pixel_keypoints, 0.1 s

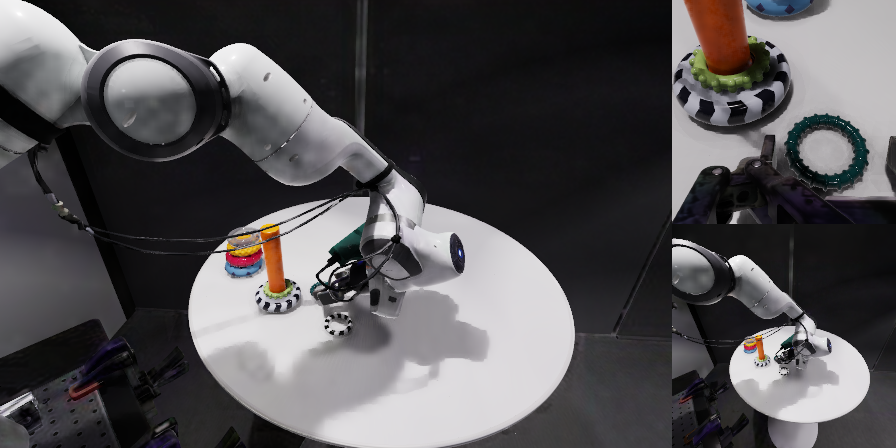R -23 146 814, -67 28 69, 58 -39 72, 81. Camera 541, -1 -88 -48

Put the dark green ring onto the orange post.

R522582510474611515498581507
